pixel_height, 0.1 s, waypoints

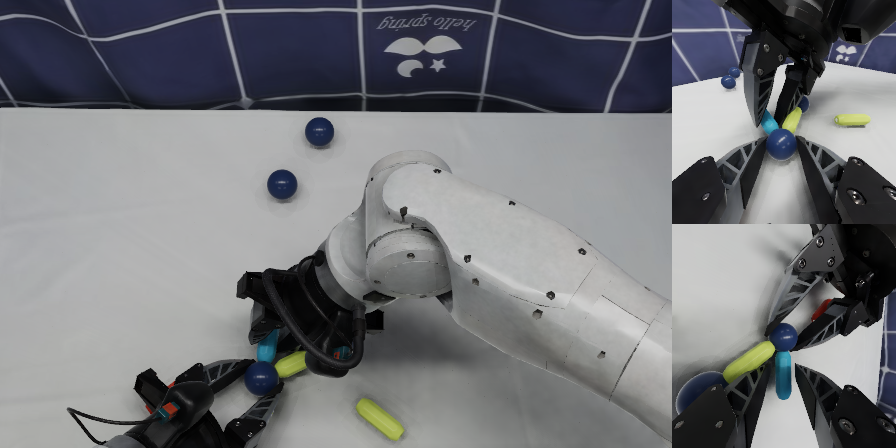R -65 786 302, -50 86 -7, -87 -50 6, 29. L -78 797 255, 59 47 65, 74 0 -67, 34. Camera 815, 0 88 48, 100 0 0

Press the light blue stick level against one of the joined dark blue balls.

R281331039500499500500 L258382018500500500486
